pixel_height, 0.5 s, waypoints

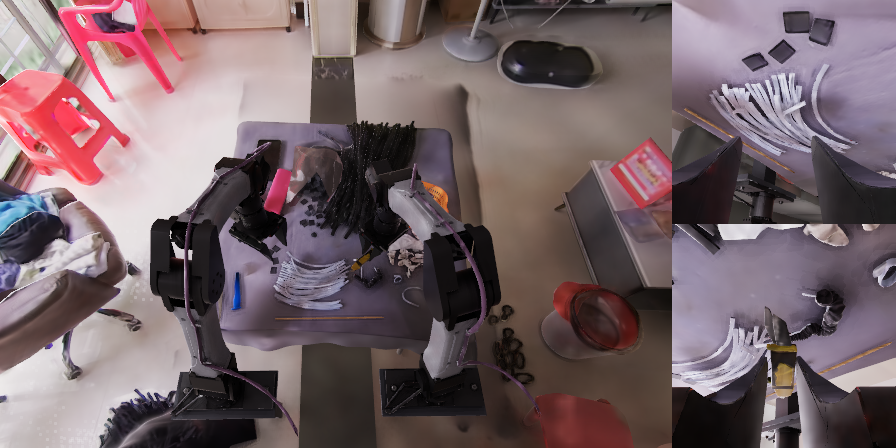R 75 807 391, -6 100 -2, 68 3 -74, 21. L -163 802 401, 6 99 -14, 55 9 83, 51. Camera 886, -1 86 51, 100 1 0

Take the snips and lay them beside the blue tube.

R353244086497556504487 L302237114509455499501
